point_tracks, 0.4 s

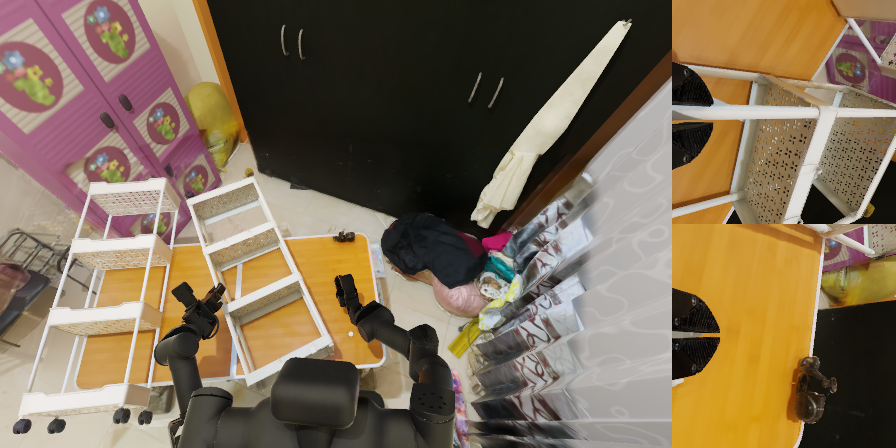R 14 239 1488, -25 -38 89, 95 -26 16, 3. L -449 244 1309, -5 -31 95, 83 -55 -13, 14. Camera 1446, 0 -50 -87
0: (347.0, 294.6, 1.382)
1: (336.7, 279.8, 1.487)
2: (341.8, 278.2, 1.490)
10: (208.8, 304.7, 1.195)
11: (221.8, 285.7, 1.307)
12: (215.0, 290.3, 1.311)

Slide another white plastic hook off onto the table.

0: (346.7, 295.4, 1.389)
1: (335.0, 281.0, 1.492)
2: (343.2, 278.6, 1.498)
10: (208.9, 304.7, 1.195)
11: (220.5, 286.7, 1.308)
12: (216.4, 289.4, 1.310)
